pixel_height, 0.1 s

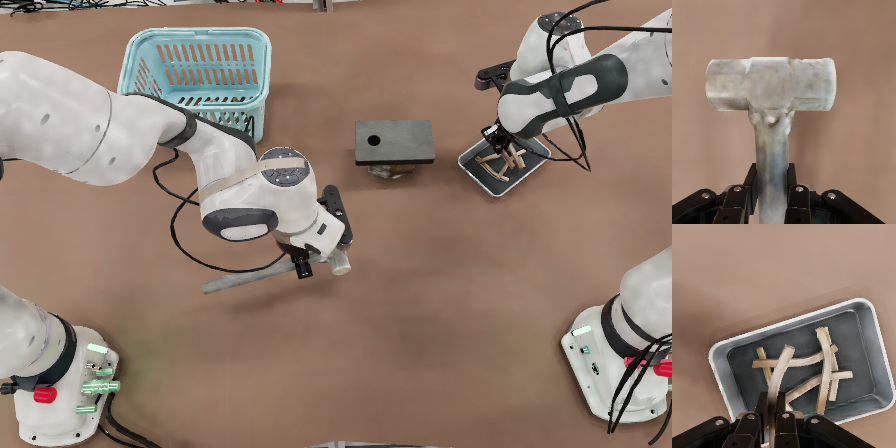R 360 981 681, 0 100 0, 93 -1 36, 9. L -81 989 410, 0 100 0, 27 0 -96, 26. Camera 1071, -1 89 45, 100 1 0

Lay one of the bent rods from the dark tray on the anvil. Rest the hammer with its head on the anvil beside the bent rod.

R501145091500500500491 L300262080499500500474
